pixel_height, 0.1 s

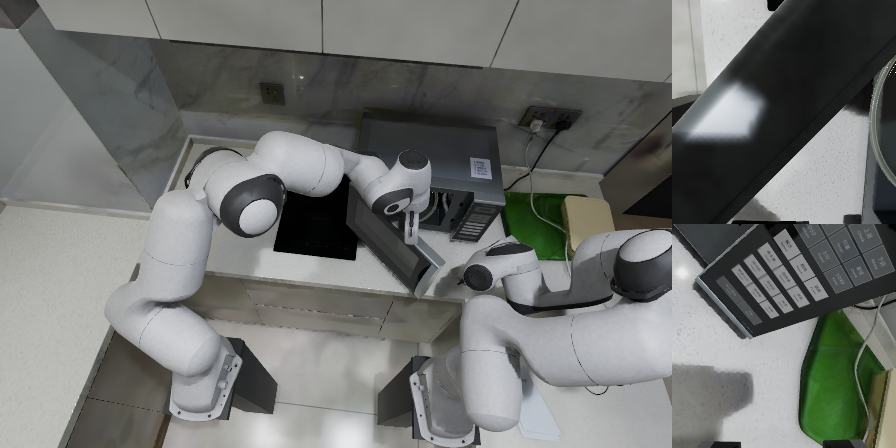R 504 1031 506, 48 69 54, 64 -70 32, 32. L 249 939 575, 18 98 -2, 15 -1 99, 0. Camera 1225, 2 86 52, 100 -2 0

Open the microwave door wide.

R479255186497493493495 L404229287500500499500
